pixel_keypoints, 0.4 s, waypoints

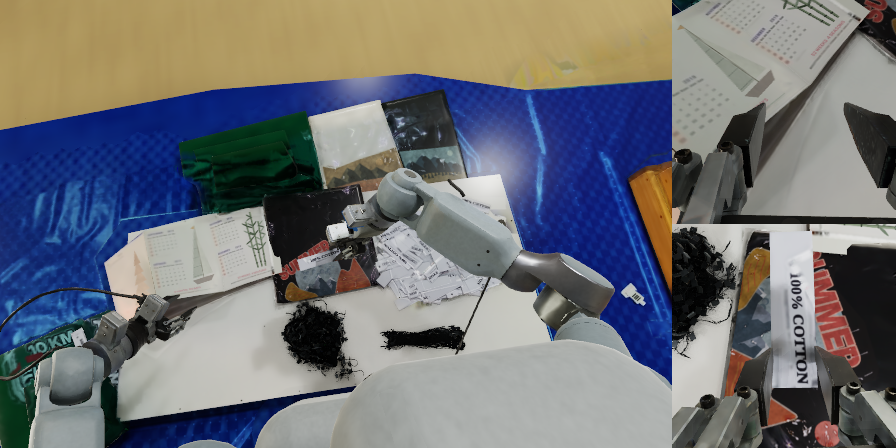R -7 77 1074, -47 47 75, -34 -88 33, 30. L -355 186 989, 34 -25 90, 85 50 -18, 51. Camera 1190, 0 -35 -94

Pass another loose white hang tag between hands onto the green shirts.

R497509501478552502472530499 L353594519402601504388560515
